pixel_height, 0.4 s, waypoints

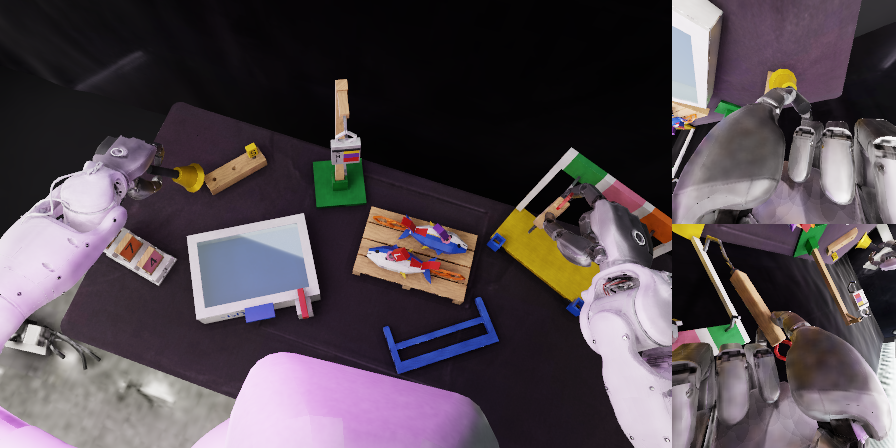R 351 751 291, -36 75 56, -71 17 -69, 17, tips -47 -81 193, -46 -107 194, -27 -77 97, -7 -80 91, 11 -88 81. L -352 902 432, 1 97 24, -11 -24 97, 16, tips -46 82 191, -46 108 192, -27 77 97, -6 80 92, 12 87 83. Camera 1032, 0 94 34, 100 0 0

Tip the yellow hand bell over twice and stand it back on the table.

R556210282500499500483t500501500i500501500 L158171130489500523484t500500500
